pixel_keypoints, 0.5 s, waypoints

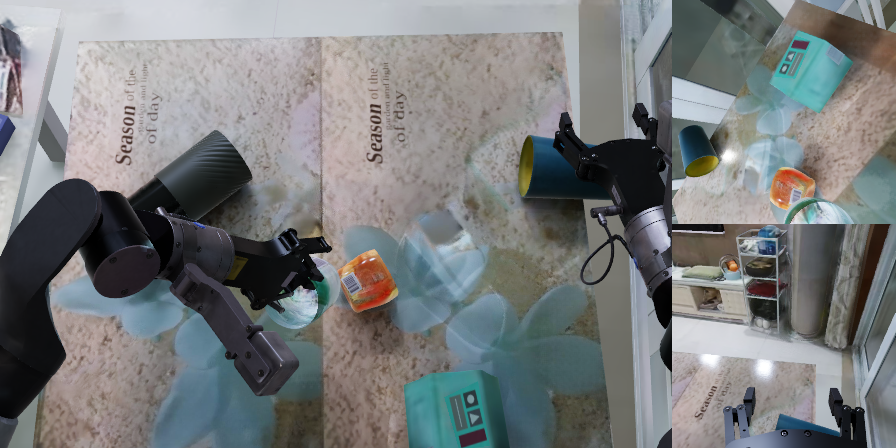R 271 -102 928, -14 -76 64, 99 -13 7, 71. L -28 56 970, 64 18 75, -58 75 31, 4. Camera 1077, 0 -38 -93

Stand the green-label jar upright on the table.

L360515536416608525427586536
